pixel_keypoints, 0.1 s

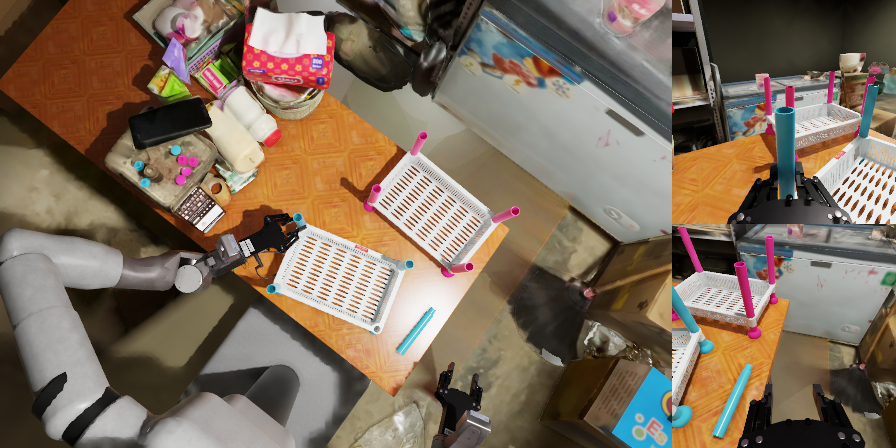R 267 317 985, 35 -71 60, 91 40 -5, 47. L -81 -2 1035, 90 -43 6, 44 89 -12, 19. Camera 1150, 0 -14 -99

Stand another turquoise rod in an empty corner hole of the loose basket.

R614808500610713500641735500 L415534500467508501461489500
